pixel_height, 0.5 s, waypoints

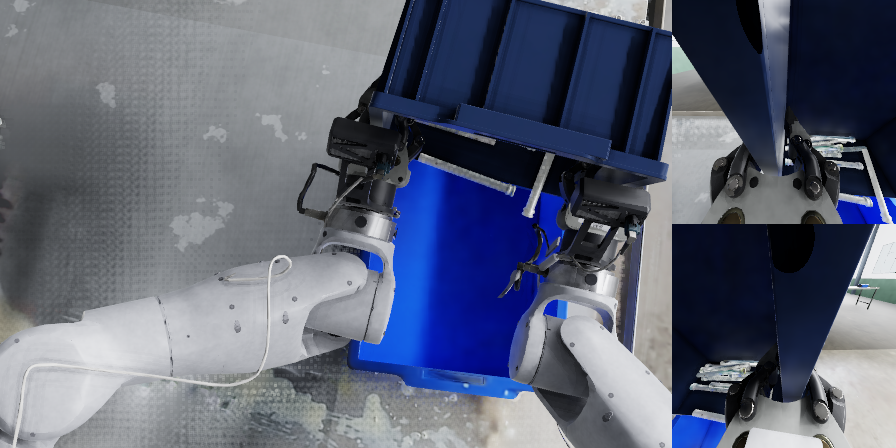R 301 873 304, 24 -17 96, 97 -1 -25, 5. L 66 871 365, 23 -17 96, 97 0 -23, 5. Camera 1200, 0 97 23, 100 0 0

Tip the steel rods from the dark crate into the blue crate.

R610161330524500494495 L391108330524501495495
